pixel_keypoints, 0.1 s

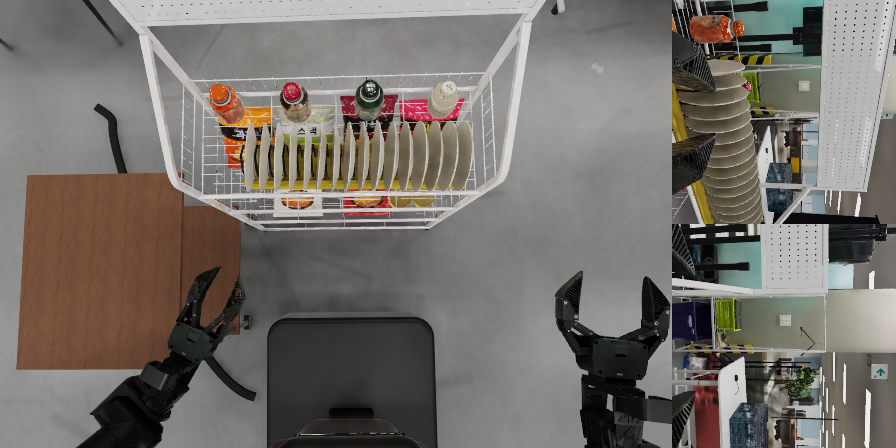R 426 61 715, 9 -99 10, 100 8 -5, 94. L -209 98 897, 44 -89 8, 90 43 -9, 38. Camera 1097, -4 -10 -99

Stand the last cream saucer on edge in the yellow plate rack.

done
